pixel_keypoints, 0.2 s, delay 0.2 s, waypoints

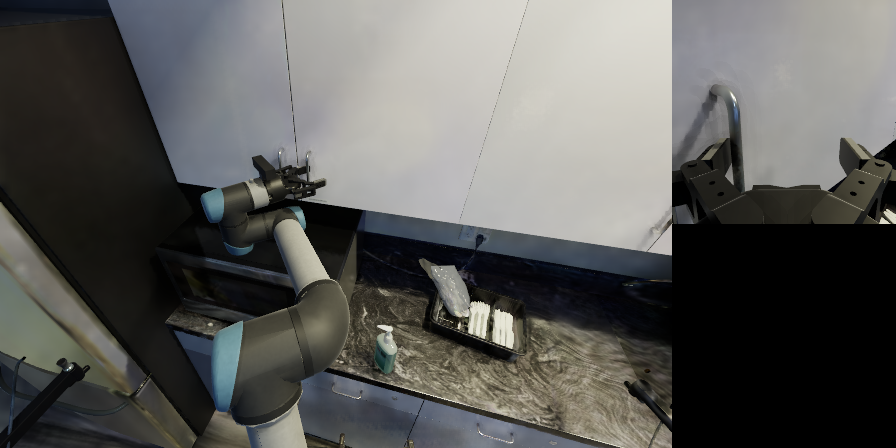R -58 -137 838, 84 -34 42, 54 52 -67, 85. Camera 992, 0 -79 -62

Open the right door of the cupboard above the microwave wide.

R439452476470422481490447473
